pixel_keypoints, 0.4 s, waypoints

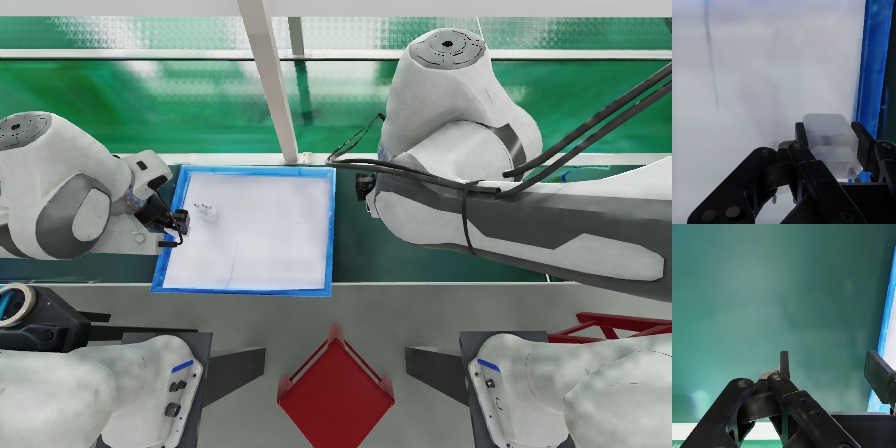R 104 -42 588, 0 37 93, -100 -2 0, 61. L -368 12 651, 0 36 93, -100 -5 2, 39. Camera 713, 0 -36 -93

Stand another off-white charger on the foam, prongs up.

R562424500568470500533469500 L339495577360522563369522565
